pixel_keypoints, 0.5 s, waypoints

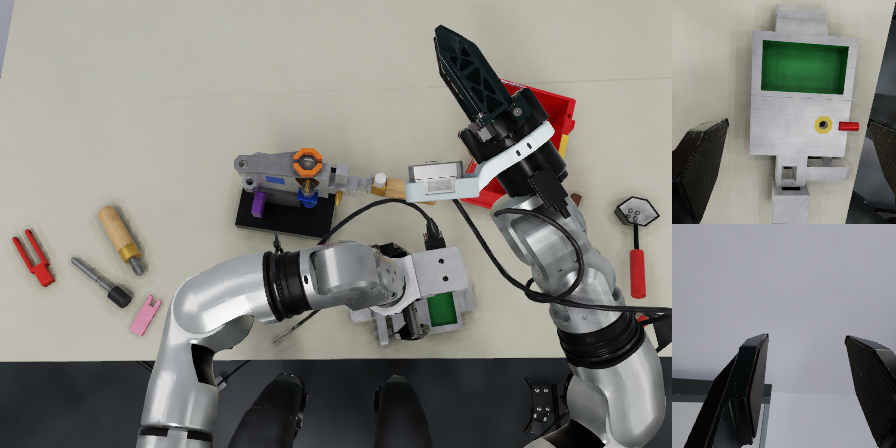R 85 -139 460, -57 -82 -5, -14 16 -98, 44. L 100 92 757, 43 22 87, 18 93 -32, 81. Camera 823, 0 -26 -97

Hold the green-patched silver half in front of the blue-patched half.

R719430495635244500652216487 L559604502590679512575558506
